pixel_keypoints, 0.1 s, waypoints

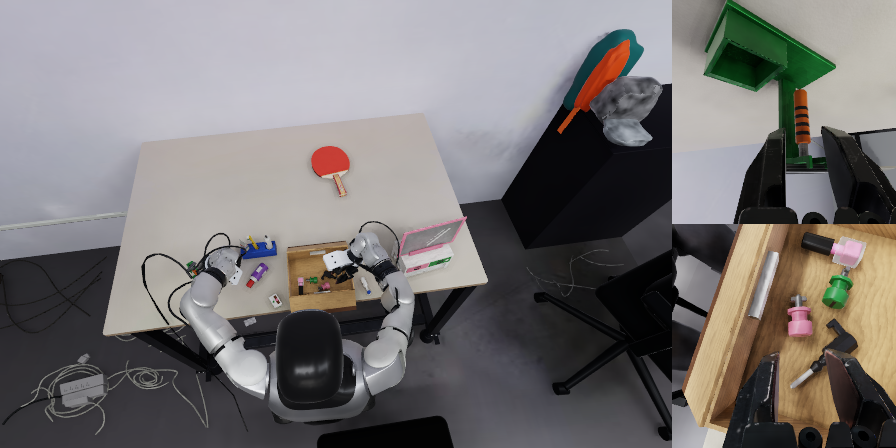R -2 161 1078, -51 64 57, -41 -77 49, 30. L -402 141 1073, -62 27 74, -26 81 -52, 23. Camera 1051, -1 -54 -84

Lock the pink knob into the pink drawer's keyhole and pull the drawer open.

R517551512500596510492573514 L383558500364581498372558502
